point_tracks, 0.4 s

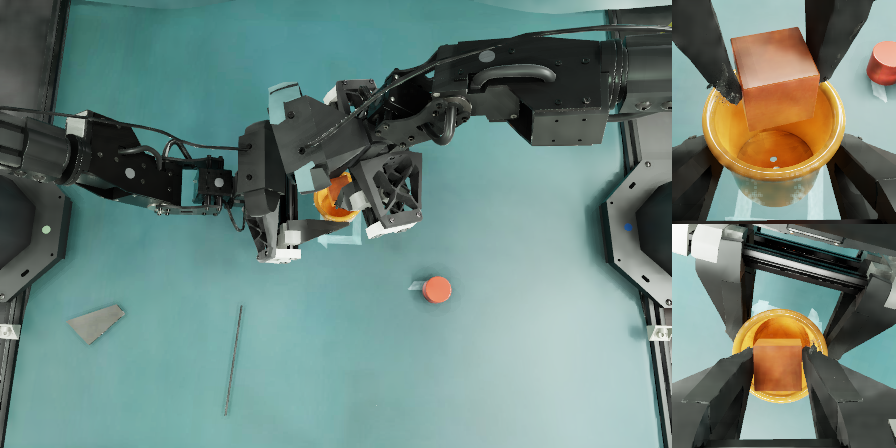R 2 -40 539, -41 32 85, -29 -93 21, 24. L 3 -26 603, 90 6 44, 4 97 -22, 48. Camera 673, 1 -22 -98
0: (394.0, 135.9, 0.437)
1: (344.2, 206.5, 0.534)
2: (332.4, 169.8, 0.544)
10: (243.1, 193.9, 0.550)
11: (340.0, 229.5, 0.595)
12: (337.6, 176.5, 0.610)

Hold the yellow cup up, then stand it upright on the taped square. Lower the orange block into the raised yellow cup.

0: (392.1, 141.3, 0.452)
1: (342.1, 199.6, 0.553)
2: (336.9, 183.4, 0.557)
10: (243.1, 194.0, 0.550)
11: (339.2, 211.9, 0.600)
12: (338.4, 193.5, 0.605)
